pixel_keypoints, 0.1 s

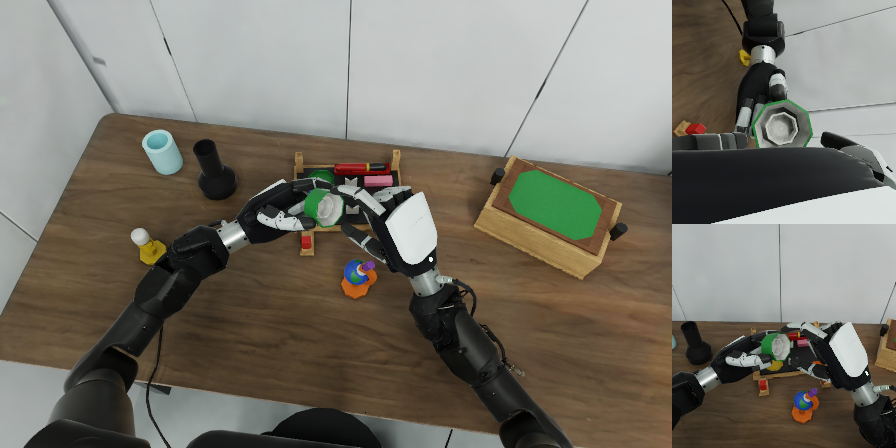R 9 -19 709, -91 -13 39, -18 -71 -68, 67, tips -61 107 171, -57 195 167, -39 119 98, -57 126 97, -77 128 95. L -27 -31 730, 66 -3 -75, 47 -76 45, 54, tips 60 115 172, 55 191 164, 41 124 102, 57 127 101, 77 129 98. Camera 846, 0 -48 -88

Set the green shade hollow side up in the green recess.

R574497505505514508495448503t500500500i500500500 L441477500487462486479481515t500500500
